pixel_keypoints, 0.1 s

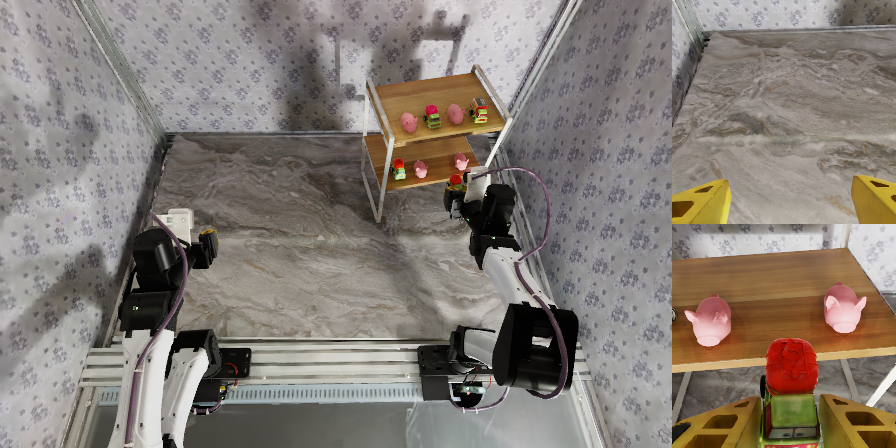R 308 -86 937, -14 -59 80, 99 -10 9, 29. L -317 24 823, -4 -50 87, 100 -3 3, 59. Camera 959, 0 -51 -86

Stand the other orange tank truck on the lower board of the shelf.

R643476485612433477627429477 L341564500378515500339517500
